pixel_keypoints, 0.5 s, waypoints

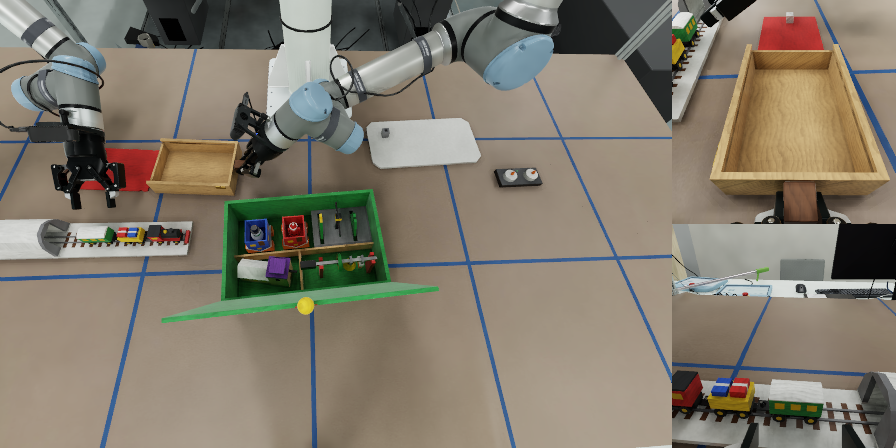R -567 -40 694, 5 99 12, -99 6 -10, 73. L -251 -154 795, -68 29 67, 2 -91 41, 27. Camera 707, 5 -42 -91

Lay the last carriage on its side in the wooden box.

R259433507285508502241510506 L430383500408410493407419507
